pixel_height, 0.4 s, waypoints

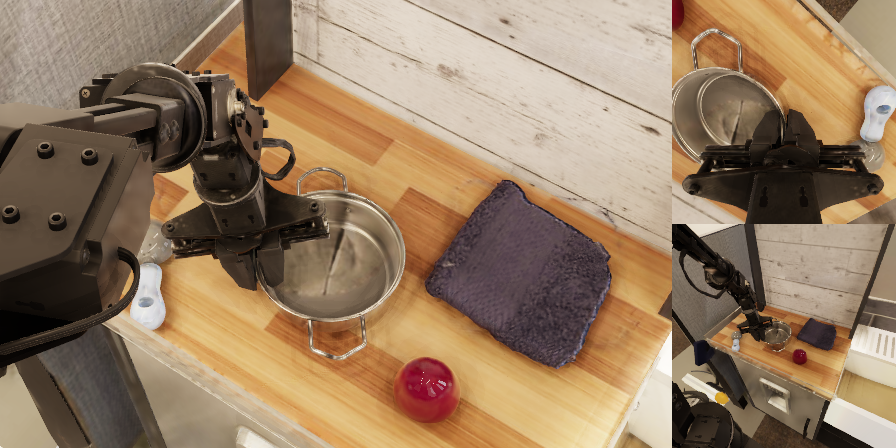R -50 574 333, 12 99 1, -99 12 -9, 6. Camera 599, 0 85 53, 100 0 0

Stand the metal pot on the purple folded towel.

R248237053498499501494
